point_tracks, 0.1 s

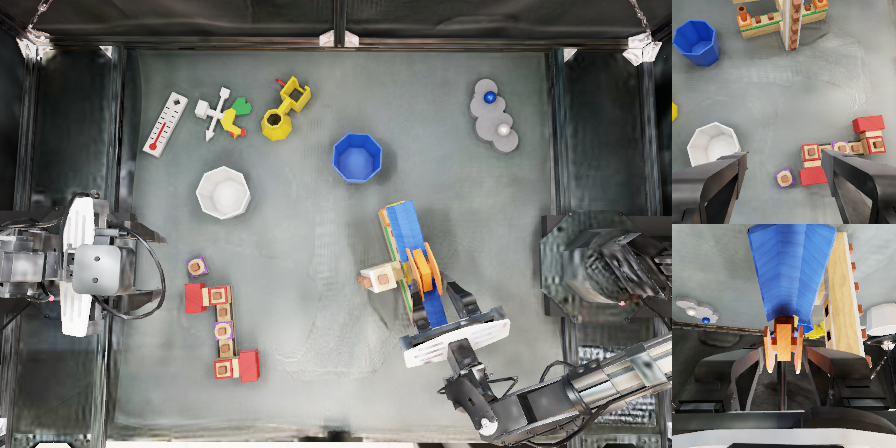R 141 89 689, -21 -67 71, -96 28 -3, 32. L -231 53 589, 57 9 82, -1 100 -10, 56. Camera 864, 1 -10 -100
0: (461.5, 351.7, 0.603)
1: (445.4, 278.1, 0.690)
2: (412.3, 288.0, 0.688)
10: (59.5, 264.1, 0.491)
11: (156.7, 294.9, 0.586)
12: (159.4, 236.0, 0.593)

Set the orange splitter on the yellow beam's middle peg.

0: (460.7, 352.3, 0.609)
1: (440.1, 280.5, 0.695)
2: (416.1, 288.0, 0.694)
10: (59.5, 264.0, 0.491)
11: (156.6, 295.1, 0.586)
12: (159.3, 235.8, 0.593)
